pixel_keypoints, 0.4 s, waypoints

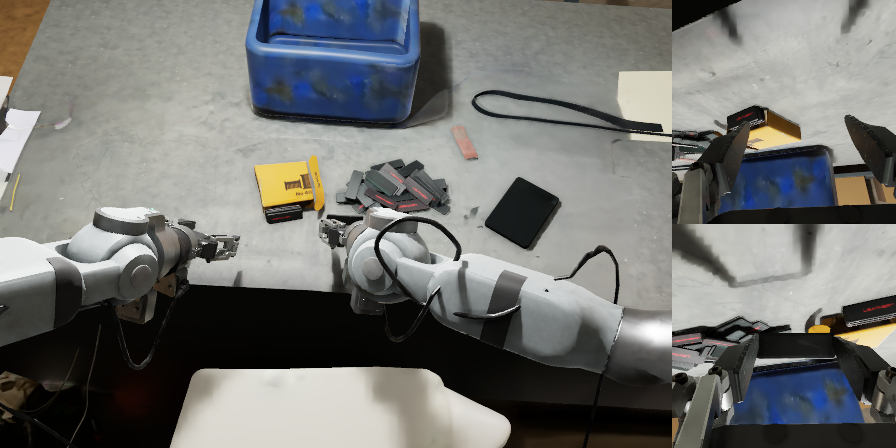R 16 -1 949, -18 -19 96, -98 -5 -19, 62. L -198 12 917, 20 -13 97, -95 -29 15, 74. Camera 850, 4 -55 -83

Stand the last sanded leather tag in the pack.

R488518512497495509456499513 L307534485330497488379537477
